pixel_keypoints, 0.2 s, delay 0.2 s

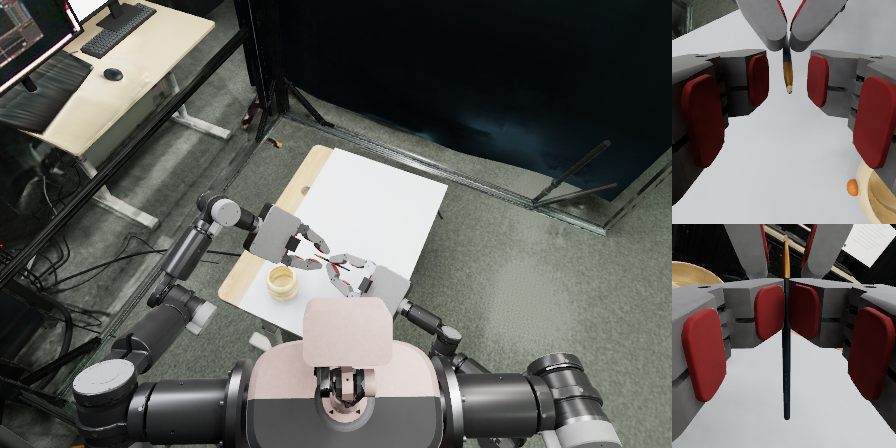R -19 120 1282, -78 -43 46, 49 -87 2, 9. L -46 104 1277, 64 37 68, -48 88 -3, 35. Camera 1324, 1 -54 -84

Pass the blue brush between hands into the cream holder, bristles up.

R525584500492562501496550501 L460531500483557500489543500
